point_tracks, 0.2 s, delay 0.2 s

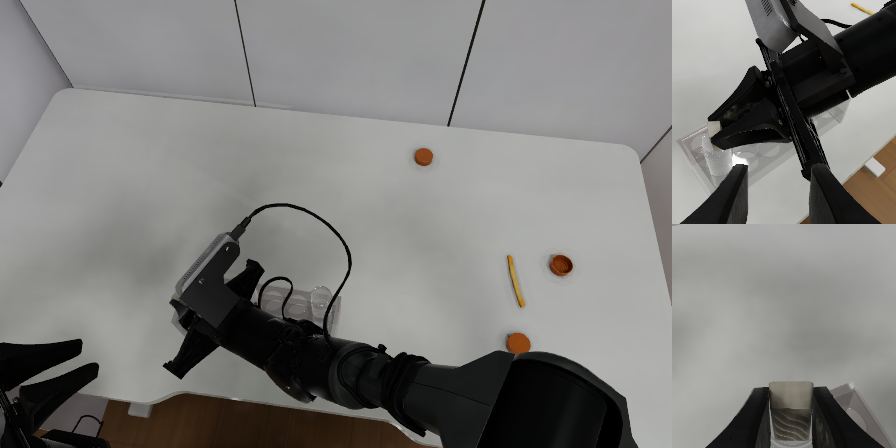R -200 100 639, -74 -18 64, 54 -73 42, 18. L -254 135 471, 65 -23 72, 66 64 -39, 25. Camera 749, 0 -50 -87
0: (241.4, 327.6, 0.561)
1: (175.8, 310.7, 0.631)
2: (195.0, 287.8, 0.647)
10: (-79.9, 428.8, 0.384)
11: (87.2, 380.1, 0.462)
12: (66.1, 345.2, 0.480)

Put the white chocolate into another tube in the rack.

0: (239.5, 324.7, 0.557)
1: (172.9, 304.4, 0.625)
2: (190.5, 283.9, 0.639)
10: (-79.8, 428.8, 0.384)
11: (87.5, 380.5, 0.462)
12: (66.0, 344.8, 0.480)
